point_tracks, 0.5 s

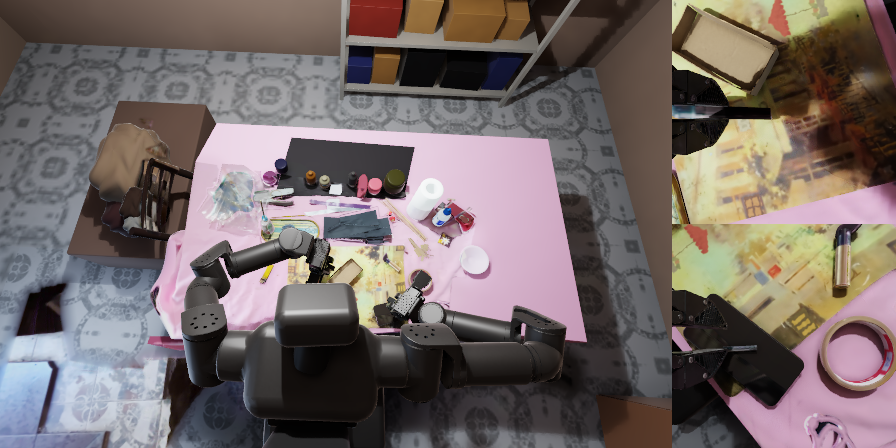R 221 319 1183, -1 33 94, 78 59 -20, 23. L -49 179 1237, 1 33 94, -95 -29 11, 14. Camera 1295, 0 -33 -94
0: (402.7, 307.8, 1.069)
1: (391.3, 306.8, 1.187)
2: (400.8, 314.3, 1.178)
10: (321.6, 263.6, 1.124)
11: (319.0, 269.1, 1.239)
12: (327.4, 271.8, 1.236)

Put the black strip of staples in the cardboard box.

0: (402.7, 307.8, 1.069)
1: (391.4, 306.8, 1.187)
2: (400.8, 314.3, 1.178)
10: (345.7, 268.1, 1.123)
11: (343.0, 272.7, 1.238)
12: (346.6, 276.4, 1.234)
